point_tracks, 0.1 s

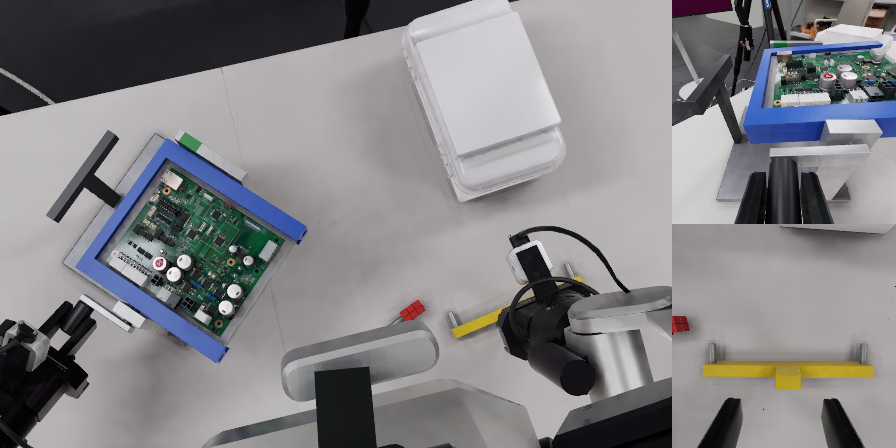R 254 117 1087, -11 -8 99, 92 -37 8, 55. L -317 118 1016, 51 -70 50, 84 54 -10, 22. Camera 1177, 0 -17 -98
0: (567.0, 332.7, 0.968)
1: (505.2, 324.8, 1.084)
2: (557.4, 302.8, 1.090)
10: (5.9, 401.1, 0.956)
11: (89.4, 330.7, 1.014)
12: (61.5, 311.8, 1.018)

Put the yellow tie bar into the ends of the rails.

0: (569.1, 332.8, 0.968)
1: (507.0, 324.8, 1.084)
2: (560.0, 302.3, 1.090)
10: (5.8, 401.0, 0.956)
11: (82.0, 325.7, 1.015)
12: (68.7, 316.7, 1.017)
